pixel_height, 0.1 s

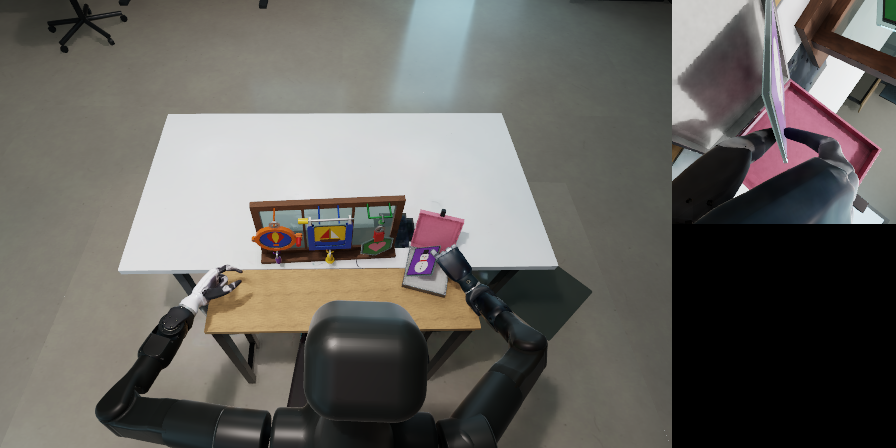R 329 1123 639, -32 56 76, -57 -76 32, 2, tips 1 96 165, 2 125 177, -12 97 120, -32 101 120, -51 103 118. L -266 1046 514, 99 1 11, -11 12 99, 25, tips -13 110 155, -14 159 161, 5 116 106, 20 117 104, 41 119 104. Camera 1200, 1 83 56, 100 -1 0

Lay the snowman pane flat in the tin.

R432256067499501500498i500500500 L240277154500500500506t500500500i500500500m500500500
